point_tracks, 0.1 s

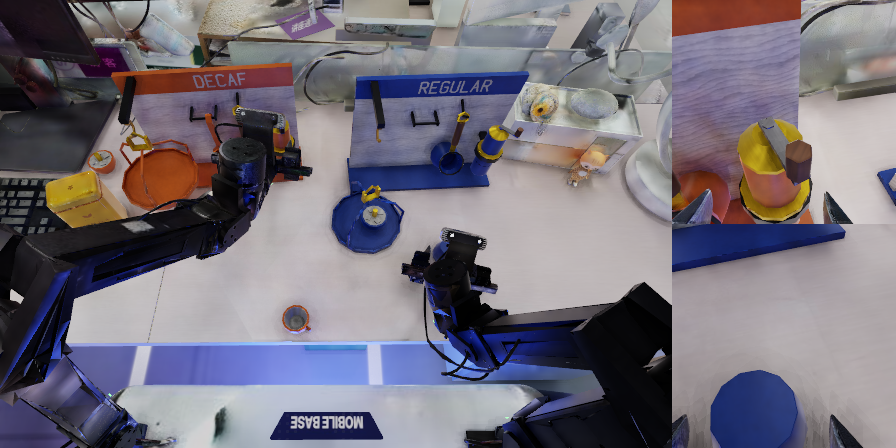R 213 60 764, 19 -50 85, 97 22 -9, 65. L -113 -146 717, 14 -65 75, 99 16 -5, 55. Camera 716, 2 -48 -88
0: (449.8, 295.6, 0.663)
1: (424.6, 250.2, 0.768)
2: (468.7, 260.3, 0.760)
10: (253.9, 181.1, 0.627)
11: (293.6, 146.3, 0.715)
12: (253.2, 140.1, 0.718)

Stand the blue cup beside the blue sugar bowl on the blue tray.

0: (449.4, 293.5, 0.670)
1: (424.1, 249.5, 0.776)
2: (468.0, 259.0, 0.768)
10: (254.0, 181.0, 0.627)
11: (293.9, 146.3, 0.715)
12: (253.0, 140.1, 0.719)
